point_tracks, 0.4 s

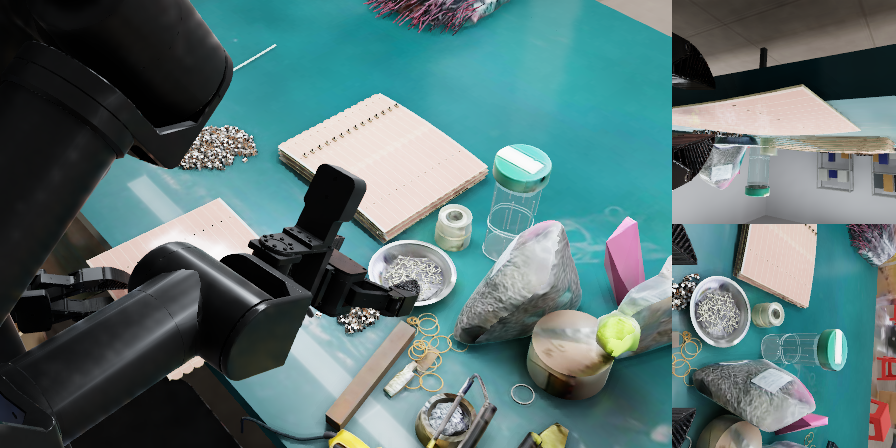R 53 52 994, 52 -4 86, 77 46 -45, 105. L -325 104 1231, 95 -8 32, 16 -74 -65, 37. Camera 959, 0 -70 -71
0: (328.2, 275.0, 0.891)
1: (340.1, 242.5, 1.022)
2: (420.5, 291.3, 0.966)
10: (40.5, 300.6, 1.193)
11: (123.5, 279.1, 1.212)
12: (124.0, 304.9, 1.250)

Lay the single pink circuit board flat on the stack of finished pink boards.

10: (45.3, 297.1, 1.190)
11: (128.6, 284.4, 1.222)
12: (128.7, 293.4, 1.235)
